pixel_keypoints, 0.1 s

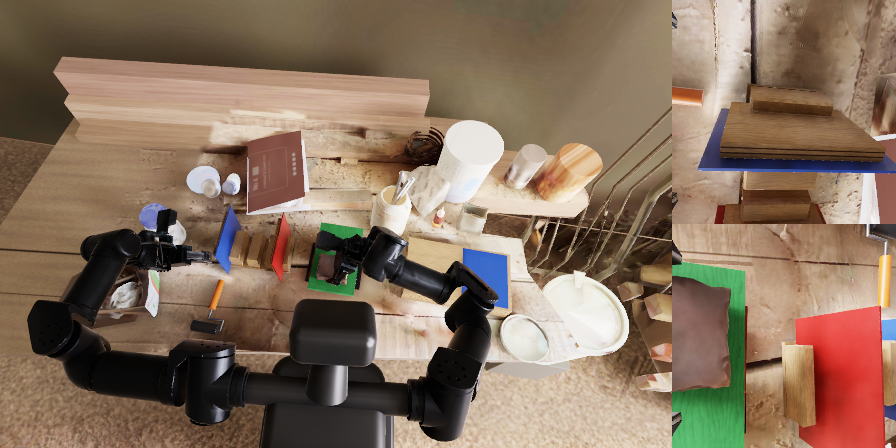R -17 137 1249, -51 35 79, 16 -86 48, 98. L -429 117 1232, 36 23 90, 93 -13 -34, 106. Camera 1292, 1 -49 -87

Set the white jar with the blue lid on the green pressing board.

R516548501491592499499537503 L321526501367533506331532504
